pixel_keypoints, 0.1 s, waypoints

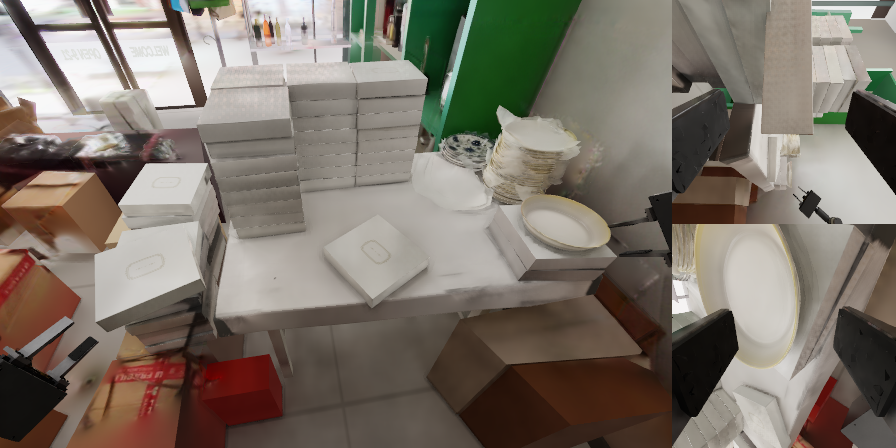R 601 31 606, -21 16 96, 27 96 -10, 55. L -497 213 557, 42 -62 66, -1 -73 -68, 70. Base. Head 0 44. Camera 613, 0 -72 -69

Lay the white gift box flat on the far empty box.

R862510500779495501793550500 L184741532238633524267667529 B500500500 E500499
